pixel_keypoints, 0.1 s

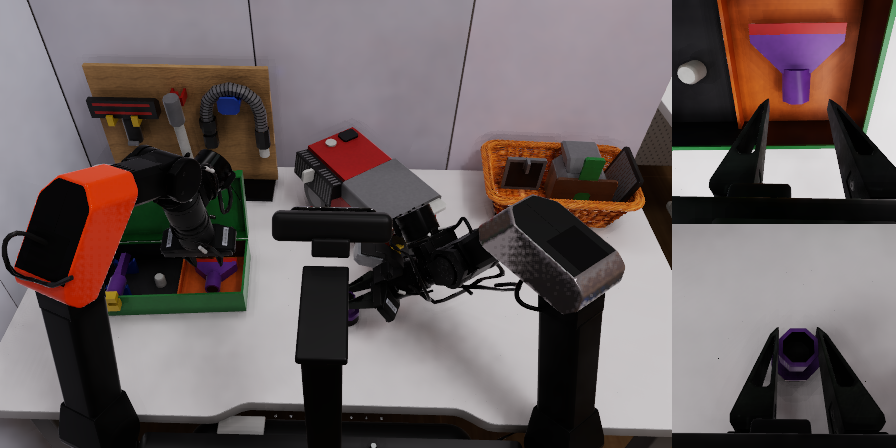R 22 129 1011, -86 33 38, 3 -72 70, 26. L -224 70 1030, 1 53 85, 100 -2 0, 41. Camera 859, 0 -70 -71

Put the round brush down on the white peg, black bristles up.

R579569482514613486514590479 L357506500390559500353561500
